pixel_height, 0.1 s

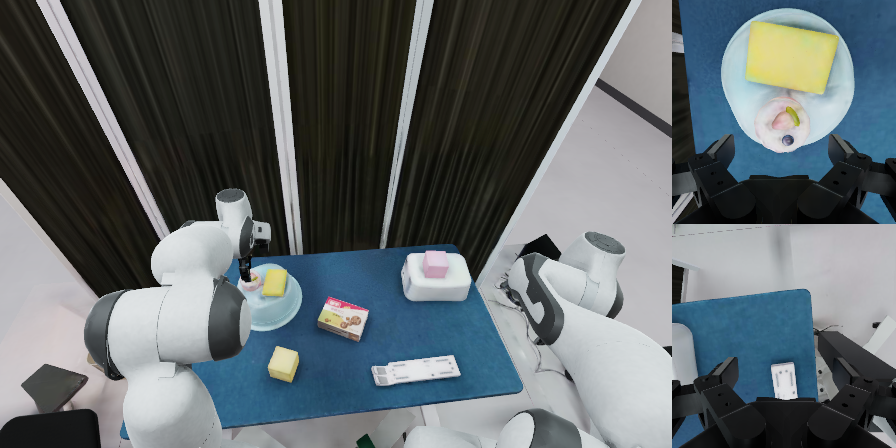R 521 816 429, 0 100 0, 0 0 -100, 85. L -270 915 675, -3 100 3, 14 4 -99, 85. Camera 1106, 1 72 69, 100 -2 0

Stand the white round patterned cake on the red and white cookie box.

L249270182497503497501
